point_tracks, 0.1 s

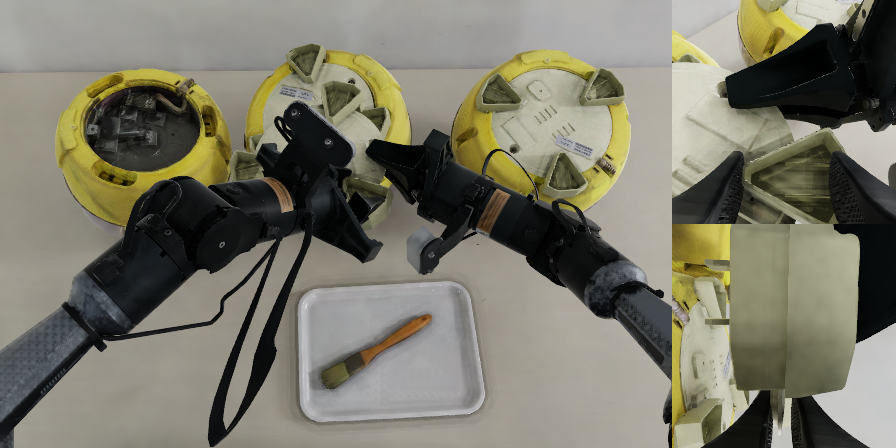R 51 -79 675, -83 -46 32, -11 -43 -90, 10. L 23 -35 640, 60 -15 78, 66 64 -39, 46. Camera 863, -4 -44 -90
0: (474.1, 202.3, 0.637)
1: (380.6, 162.1, 0.689)
2: (379.5, 148.1, 0.662)
10: (282.3, 206.2, 0.546)
11: (377.6, 210.7, 0.627)
12: (336.7, 173.4, 0.652)

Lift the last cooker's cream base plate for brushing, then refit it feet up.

0: (474.2, 202.2, 0.637)
1: (380.8, 165.3, 0.696)
2: (379.3, 144.5, 0.655)
10: (281.2, 206.2, 0.546)
11: (362.1, 197.6, 0.636)
12: (349.3, 185.9, 0.644)
